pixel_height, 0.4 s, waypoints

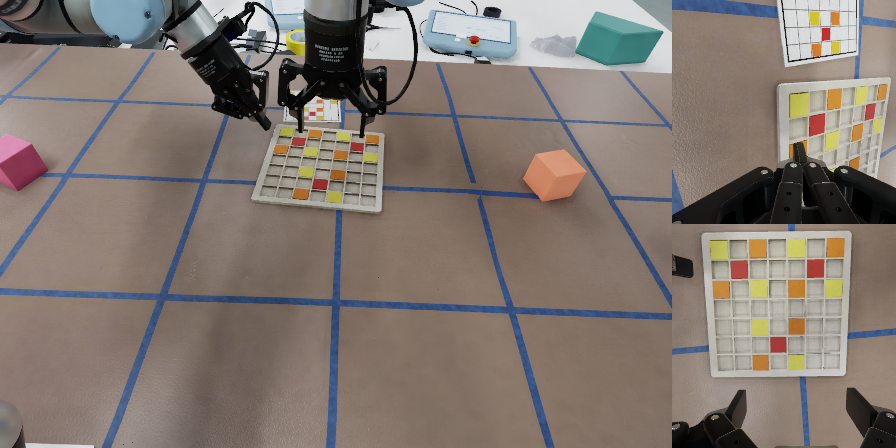R 6 365 510, 0 100 0, 99 0 -10, 87. L -118 450 655, 54 84 -6, 83 -55 -9, 0. Camera 500, 3 75 67, 100 -3 0

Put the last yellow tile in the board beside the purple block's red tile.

R332133134500500500501 L234091117501500500554
